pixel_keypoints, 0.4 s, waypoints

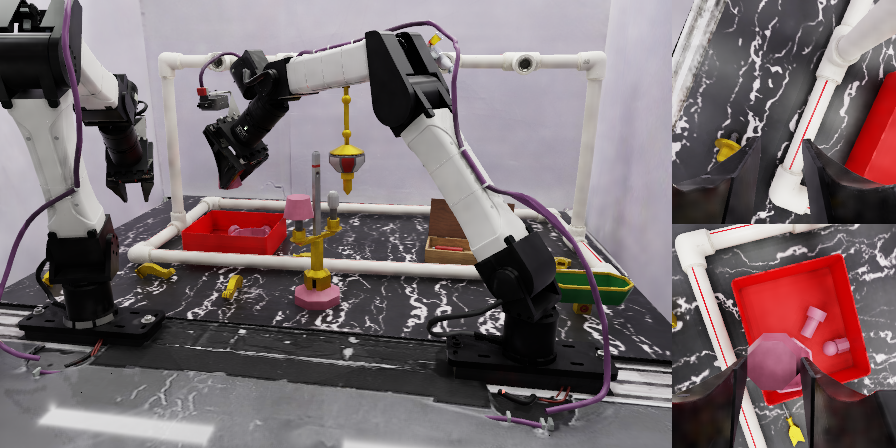R -207 -91 980, -65 51 57, 43 -37 82, 45. L -412 -62 1031, -16 44 88, 97 -9 22, 37. Camera 383, 0 -95 -31

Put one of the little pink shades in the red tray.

R410414587369445603387440582 L290408499317454500285457498
